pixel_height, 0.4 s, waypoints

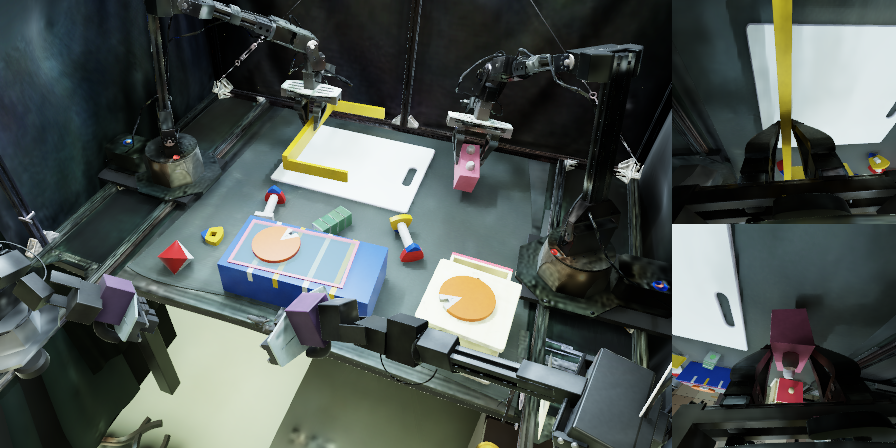R 316 728 992, -19 94 -27, 98 16 -15, 44. L -68 716 1135, 1 100 -3, 94 -2 -34, 14. Camera 800, 0 68 73, 100 0 0

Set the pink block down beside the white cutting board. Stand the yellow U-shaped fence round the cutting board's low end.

R458163058479522485456 L311127083500500500486
